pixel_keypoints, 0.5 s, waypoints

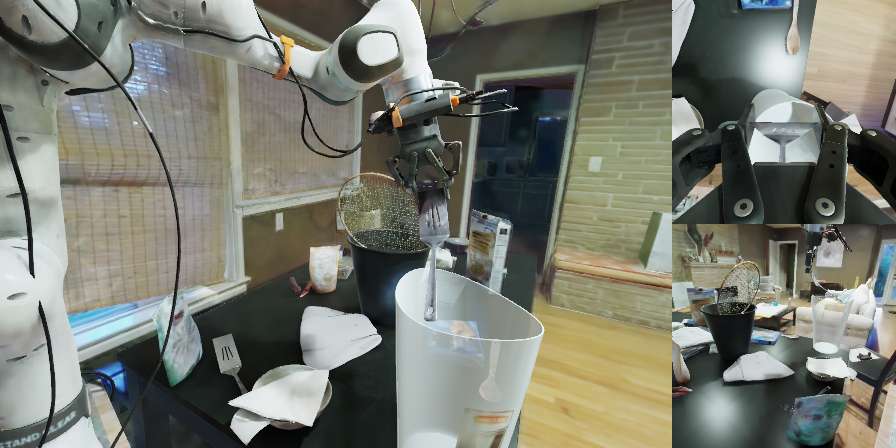R 187 -51 637, 27 94 22, 89 -15 -44, 53. Camera 547, 2 -98 -21

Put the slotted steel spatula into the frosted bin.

R620532206623599307644608317
